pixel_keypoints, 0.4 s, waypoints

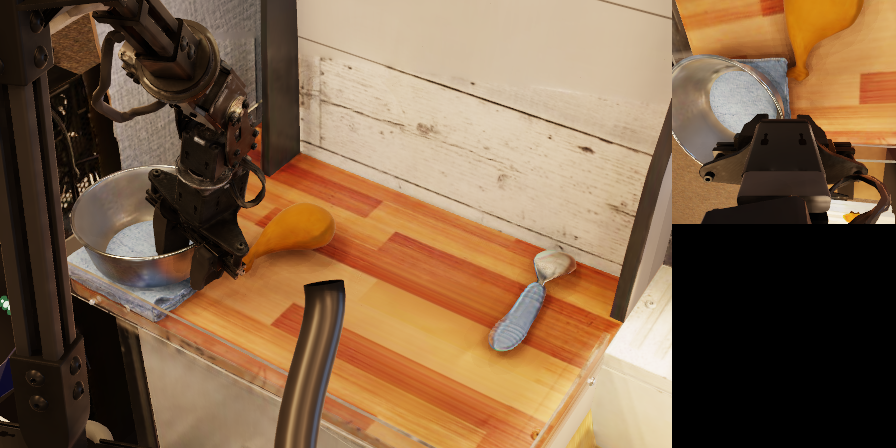R -109 26 784, -18 66 73, 72 60 -36, 30. Camera 551, 0 -78 -63

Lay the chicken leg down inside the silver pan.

R401264464354425469411501458
